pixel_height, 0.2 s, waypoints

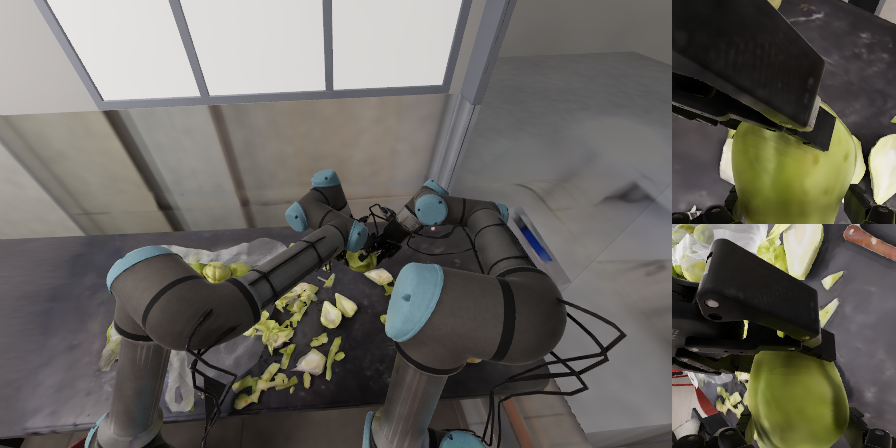R 97 767 584, -61 74 -27, 68 67 30, 73. L 58 788 617, 31 93 -18, -74 11 -66, 81. Camera 974, -1 71 70, 100 1 0

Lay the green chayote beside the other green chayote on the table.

R368261207500500501460 L356257188501500499507
